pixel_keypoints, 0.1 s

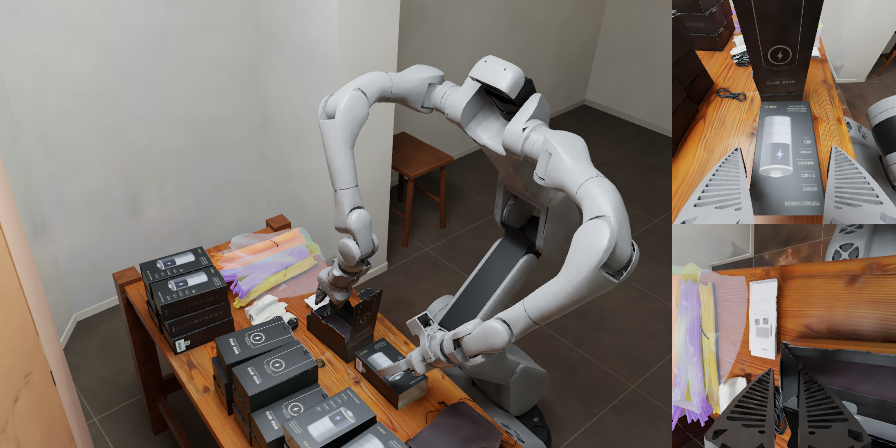R -36 239 1921, -28 55 79, 59 75 -31, 32. L 162 355 1708, -39 32 86, 80 -34 49, 113. Base. Head 0 49. Camera 1353, 0 -83 -56

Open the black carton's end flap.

R498590499482611499491629500 L586696500583688501542724499 B500500500 E500499
